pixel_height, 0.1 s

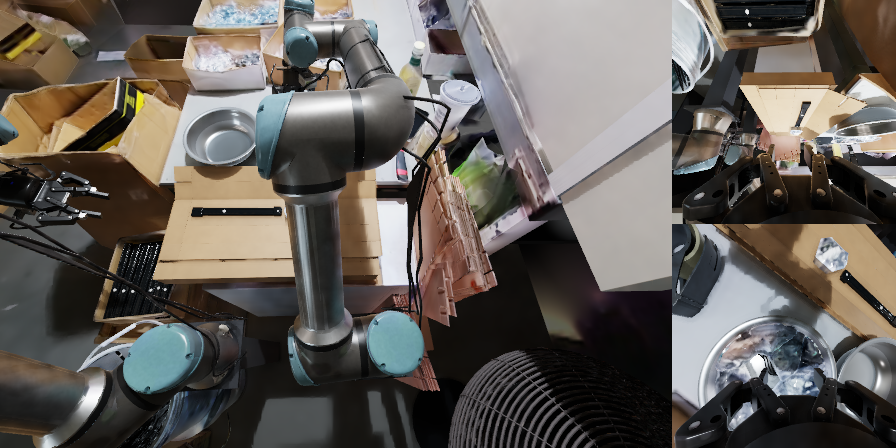R -132 654 734, -17 98 -12, -82 -21 -54, 76. L -577 594 329, 89 45 2, -2 0 100, 50. Camera 754, 2 90 43, 100 -3 0

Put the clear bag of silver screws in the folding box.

R293114097500500500501 L101206160500500500499
